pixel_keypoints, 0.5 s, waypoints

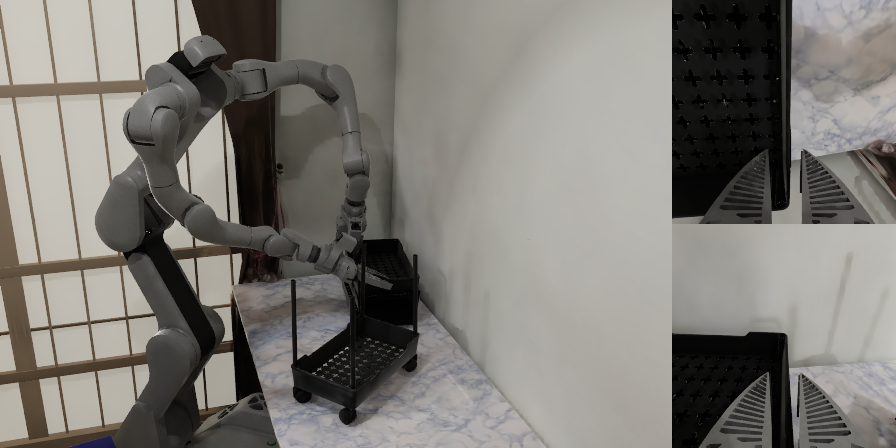R 156 183 2131, 90 37 24, 12 33 -94, 35. L 38 103 2383, -10 74 67, -99 -2 -13, 39. Camera 1061, 0 -94 -34

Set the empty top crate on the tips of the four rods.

R516567500549585492550589508 L515507500508545501514545499
